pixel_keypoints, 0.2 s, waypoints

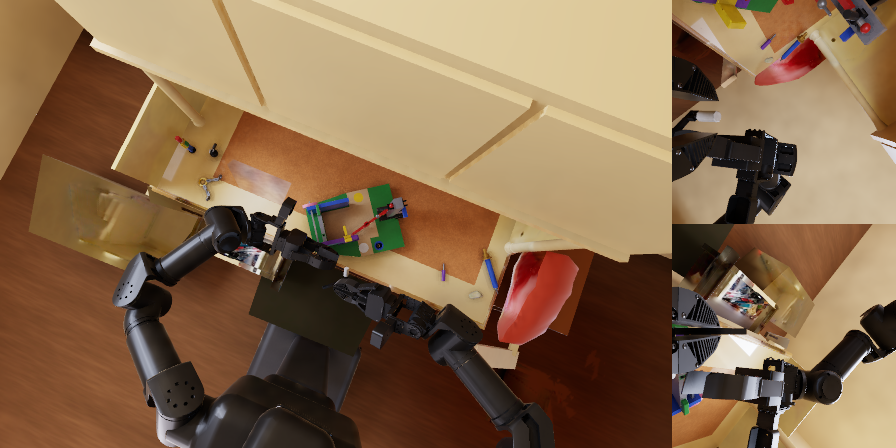R 9 174 926, -87 -29 41, 7 -88 -46, 6. L -9 104 930, 92 39 -2, -21 44 -87, 30. Camera 1126, 0 -12 -99

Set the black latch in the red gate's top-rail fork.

R542617500503596498504589502 L461532501497565496502549503
